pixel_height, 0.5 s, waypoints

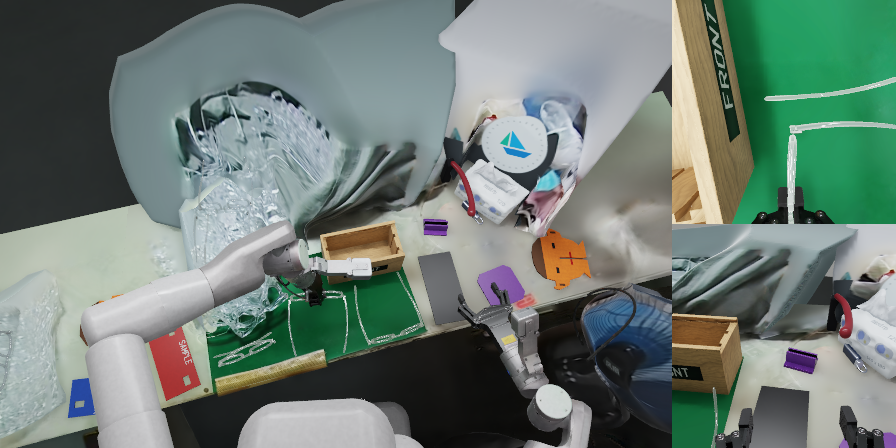R 302 983 310, -31 25 92, 95 -3 33, 70. L -41 1095 350, 26 97 2, 6 1 -100, 4. Camera 1133, -1 90 44, 100 1 0

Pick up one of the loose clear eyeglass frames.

L319292157526555515496
